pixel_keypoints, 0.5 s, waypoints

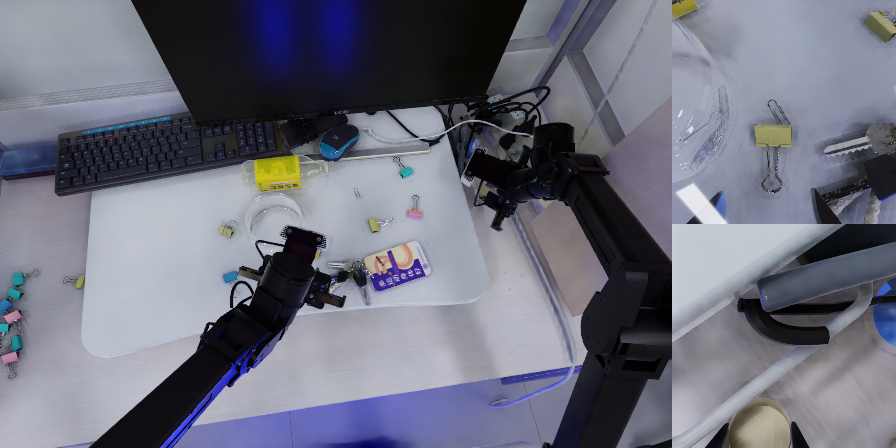R 310 -64 878, -27 5 96, 44 -88 17, 29. L -55 76 738, 20 -29 94, 95 28 -12, 43. Camera 814, 0 -40 -92

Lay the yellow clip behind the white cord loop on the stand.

R699440470651459475659431471 L446612500487572499449555499
